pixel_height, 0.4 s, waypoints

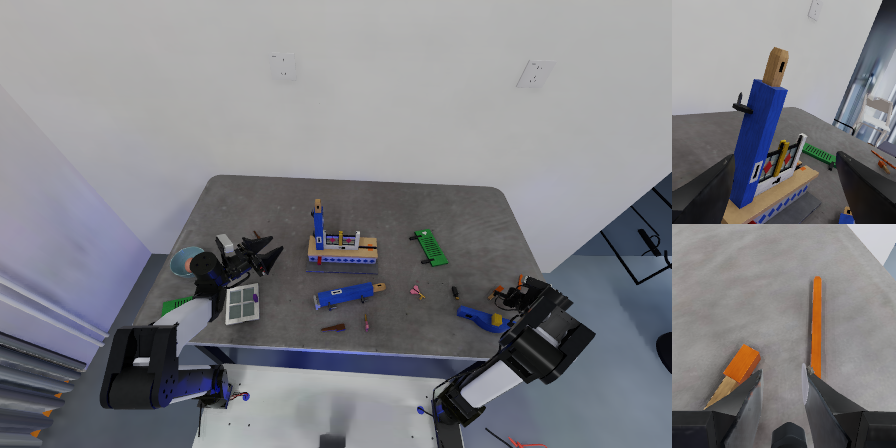R 592 833 394, 30 67 68, 90 3 -43, 24. L -167 649 458, 79 -3 61, 58 -32 -75, 64. Camera 890, 1 77 64, 100 -1 0

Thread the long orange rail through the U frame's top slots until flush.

R523304042493510500500 L269244240508511516501
